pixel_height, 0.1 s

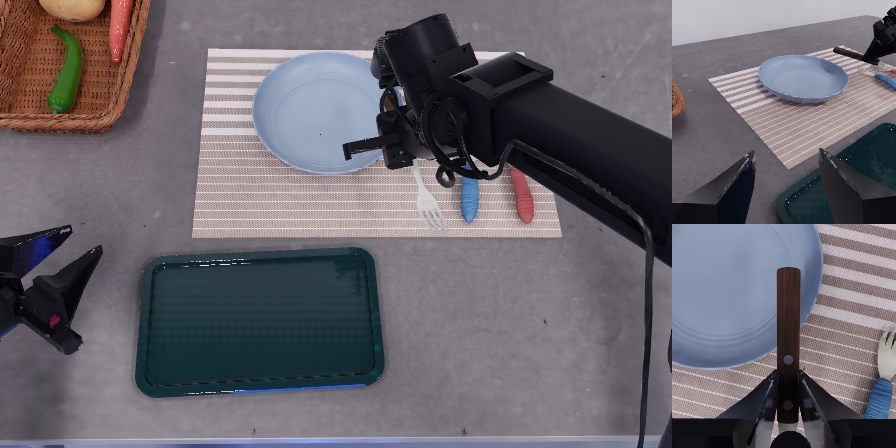R 99 612 436, -11 87 48, 97 -1 25, 13. L -227 551 268, 55 30 78, 83 -8 -56, 40. Camera 699, 2 88 47, 100 -3 0

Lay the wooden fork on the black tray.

R385164086501488500487 L099243147501523508499
